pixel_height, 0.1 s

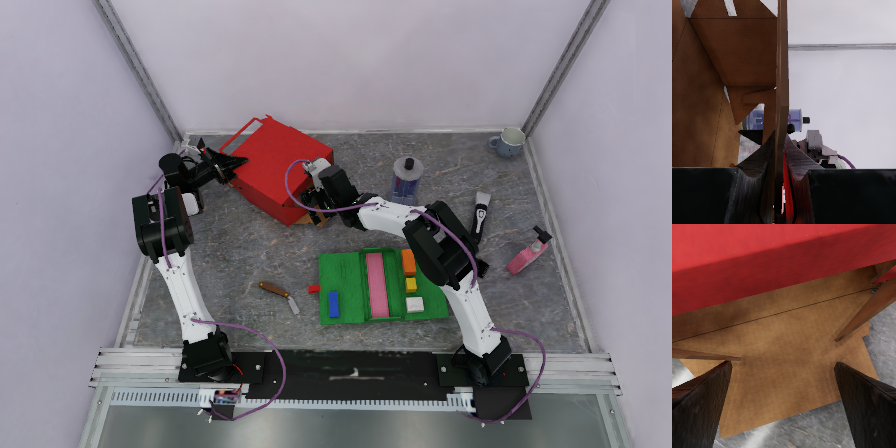R -71 929 603, -46 60 65, 80 -3 60, 85. L -293 845 697, 76 1 65, 2 -100 -1, 2. Camera 970, -3 87 50, 100 4 0

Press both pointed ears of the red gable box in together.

R323200041501502502501 L243160125500500500498
